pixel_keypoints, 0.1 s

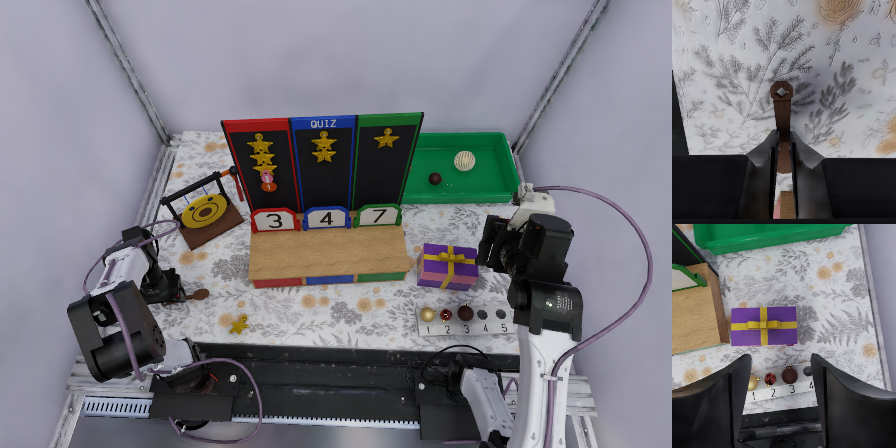R 321 43 786, 12 -41 91, 99 13 -7, 54. L -400 189 1007, -11 55 83, -24 -83 51, 10. Camera 999, 1 -51 -86

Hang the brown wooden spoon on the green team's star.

R677580500640529500681536500 L342567453349590457349601462
